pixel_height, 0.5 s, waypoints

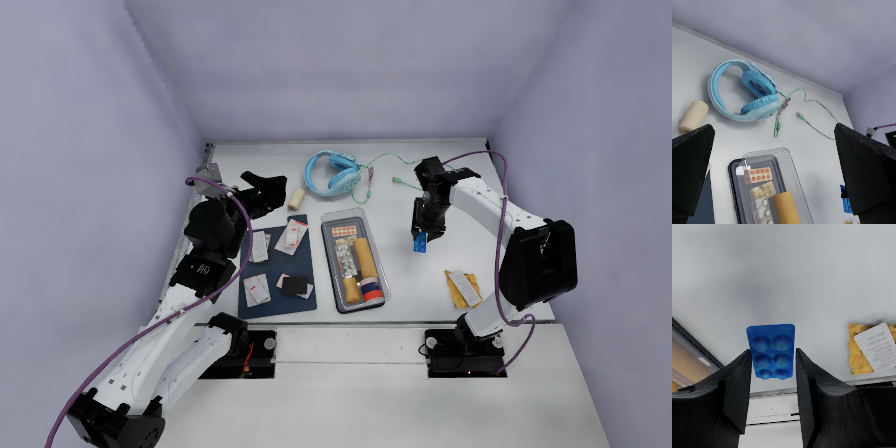R 250 744 398, 2 99 15, 98 1 -19, 35. L -164 525 417, 17 1 99, 77 -62 -13, 96. Camera 846, 0 86 51, 100 0 0

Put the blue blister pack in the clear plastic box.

R352245112496458501488 L266184321500500500500
